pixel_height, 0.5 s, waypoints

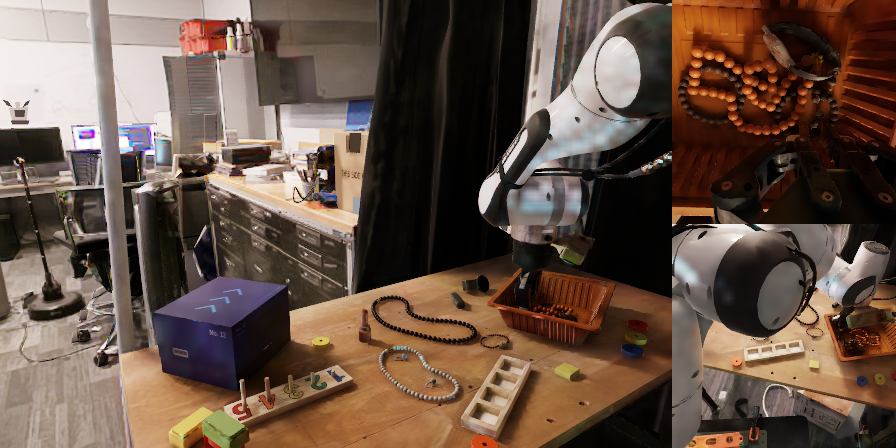R 398 435 877, 0 100 0, -58 0 -81, 14. Camera 466, -1 25 97, 100 3 0

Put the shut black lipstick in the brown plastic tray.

R526295072500500499501
